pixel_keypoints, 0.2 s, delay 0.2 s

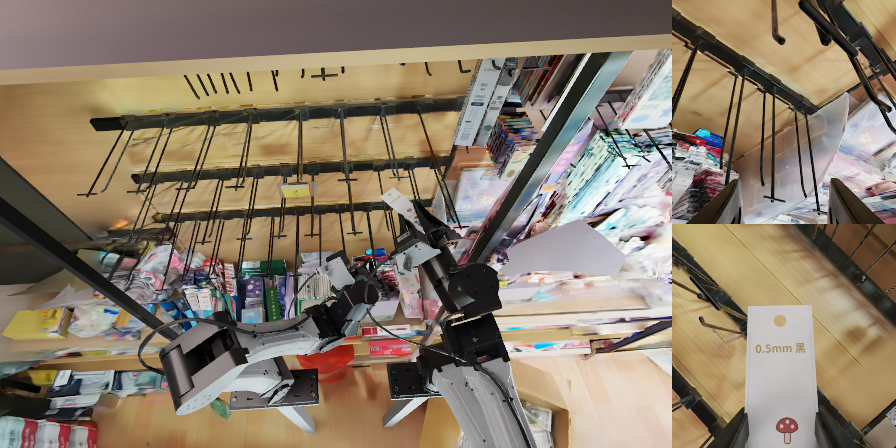R 139 -22 660, -40 -85 33, 65 -52 -55, 33. L 64 104 875, 25 -58 78, 72 -44 -55, 43. Camera 1420, -2 -56 -83

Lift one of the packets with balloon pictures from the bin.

R615552463577467448601450462 L525628567537574577519583559
